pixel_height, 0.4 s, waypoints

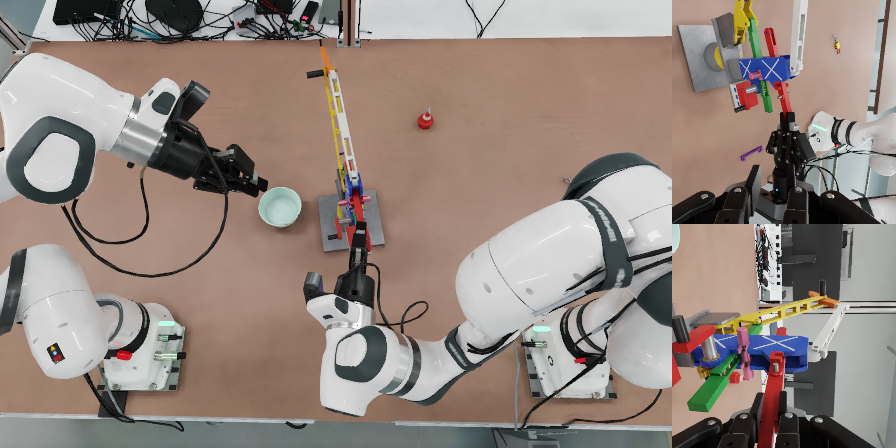R 33 784 307, 11 16 98, 0 -99 16, 17. L -154 617 322, 71 70 -8, 70 -72 0, 25. Camera 1060, -2 93 38, 100 3 0

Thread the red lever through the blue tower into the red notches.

R361220288499494498483 L257187443500500500501
